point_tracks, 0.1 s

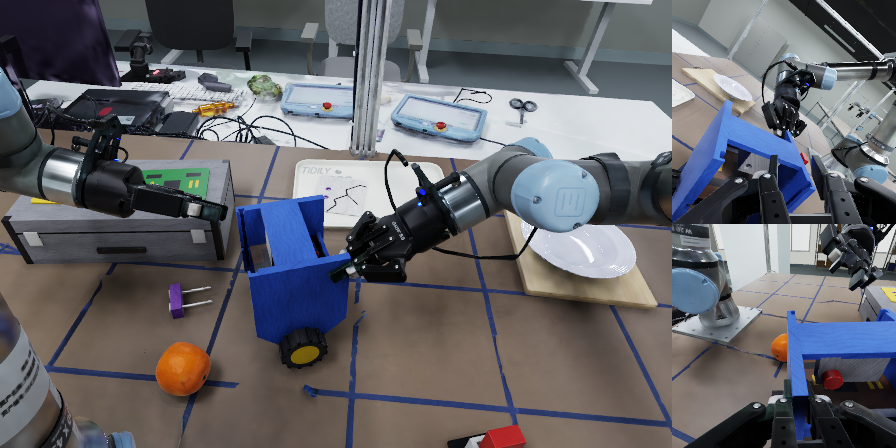R 2 67 632, -87 49 9, -28 -63 72, 13. L -169 -17 611, 97 24 5, 3 7 -100, 36. Camera 642, 4 -76 -65
0: (410.7, 229.7, 0.622)
1: (340.6, 278.5, 0.620)
2: (334.0, 262.2, 0.644)
10: (129.4, 191.6, 0.606)
11: (209.7, 213.0, 0.584)
12: (219.5, 211.4, 0.639)

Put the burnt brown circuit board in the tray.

0: (410.7, 229.8, 0.621)
1: (339.3, 275.3, 0.625)
2: (335.3, 265.4, 0.639)
10: (130.1, 195.8, 0.610)
11: (210.1, 215.8, 0.587)
12: (219.6, 215.2, 0.643)
